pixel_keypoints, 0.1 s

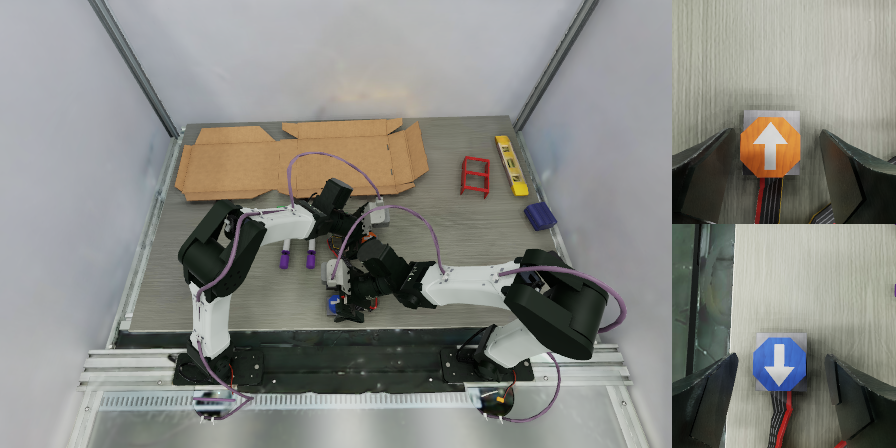R 4 188 832, -80 34 49, -3 -84 53, 70. L 91 50 923, 81 29 50, 2 85 -52, 70. Camera 853, -2 -50 -87

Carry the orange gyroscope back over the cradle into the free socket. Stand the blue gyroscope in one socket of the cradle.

R546594497503640499503582501 L495505488534548487532499491
